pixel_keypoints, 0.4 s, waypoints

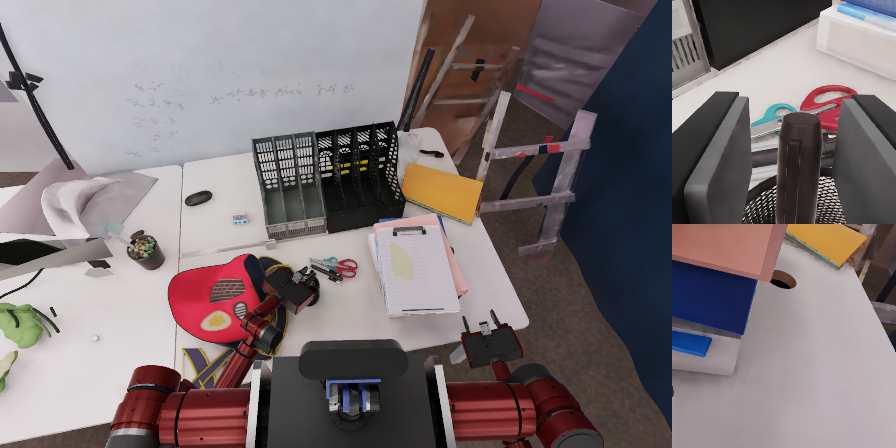R 453 300 1178, -3 -60 80, 95 -27 -17, 78. L -96 173 1287, 58 -42 70, 78 53 -33, 26. Camera 1311, 1 -54 -84

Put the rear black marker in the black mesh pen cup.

L448598486476574488468566485
